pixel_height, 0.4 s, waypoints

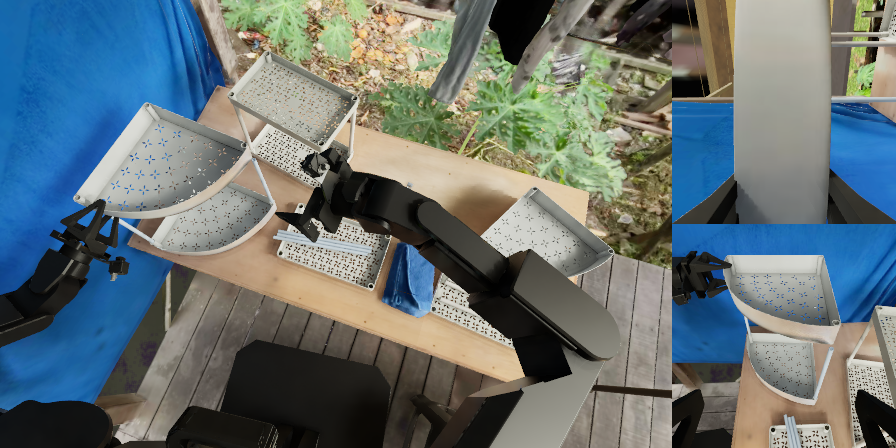R -75 586 270, -84 41 35, 38 0 92, 99. L -468 702 282, 41 -2 91, -1 100 3, 48. Camera 1026, -1 94 34, 100 1 0

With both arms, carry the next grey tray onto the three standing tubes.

R295190440500500500501 L113211315501500498457
